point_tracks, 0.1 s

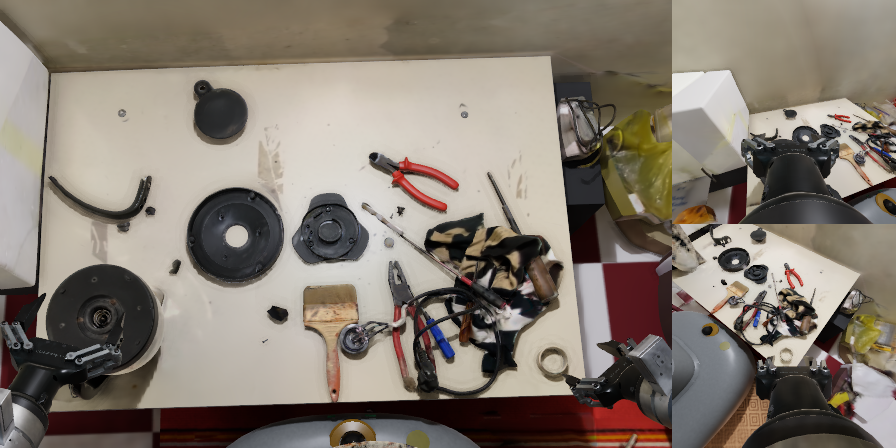R 359 200 1217, -25 -5 97, 77 -61 17, 68. L -319 100 1063, 18 -62 76, 97 23 -5, 104. Camera 1343, 0 -27 -96
0: (631.5, 380.8, 1.101)
1: (560.7, 381.0, 1.209)
2: (604.6, 342.2, 1.224)
10: (42.7, 374.0, 0.972)
11: (132.0, 313.7, 1.060)
12: (39.0, 291.3, 1.067)

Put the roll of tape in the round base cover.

0: (624.5, 381.3, 1.120)
1: (556.6, 384.7, 1.229)
2: (598.8, 345.3, 1.244)
